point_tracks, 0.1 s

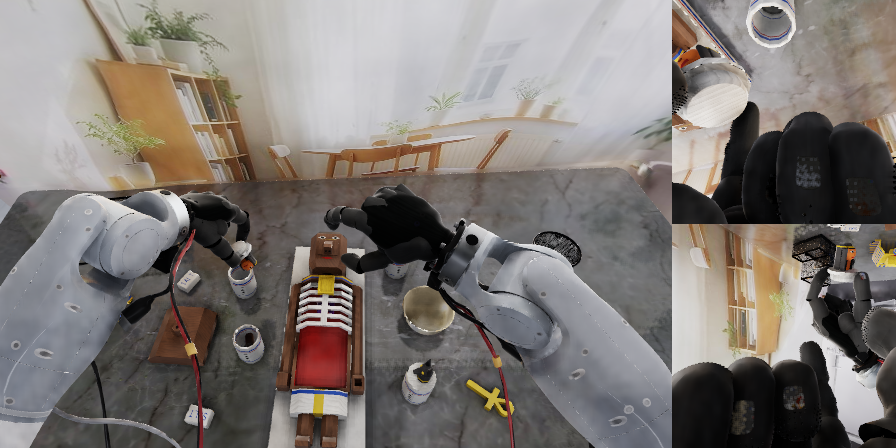R 10 24 566, -77 41 49, 35 91 -21, 38, tips -21 -127 217, -6 -166 202, -6 -114 116, 1 -118 100, 4 -112 83. L -176 45 681, 45 73 51, -3 -56 83, 40, tips -22 140 199, -12 186 191, -14 134 98, -5 130 90, 3 129 80. Camera 714, 0 -66 -75
0: (415.5, 204.7, 0.507)
1: (335.7, 222.6, 0.572)
2: (350.1, 259.8, 0.560)
3: (-0.021, -0.127, 0.217)
4: (-0.006, -0.166, 0.202)
5: (-0.006, -0.114, 0.116)
6: (0.001, -0.118, 0.100)
7: (0.004, -0.112, 0.083)
10: (189.3, 197.0, 0.620)
11: (237.1, 240.1, 0.706)
12: (230.8, 261.3, 0.656)
13: (-0.022, 0.140, 0.199)
14: (-0.012, 0.186, 0.191)
15: (-0.014, 0.134, 0.098)
16: (-0.005, 0.130, 0.090)
17: (0.003, 0.129, 0.080)

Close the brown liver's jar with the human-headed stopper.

0: (394.0, 213.6, 0.505)
1: (311.1, 230.4, 0.558)
2: (326.3, 269.8, 0.547)
3: (-0.020, -0.127, 0.217)
10: (185.9, 200.2, 0.624)
11: (237.6, 245.8, 0.694)
12: (233.0, 259.3, 0.660)
15: (-0.013, 0.134, 0.098)
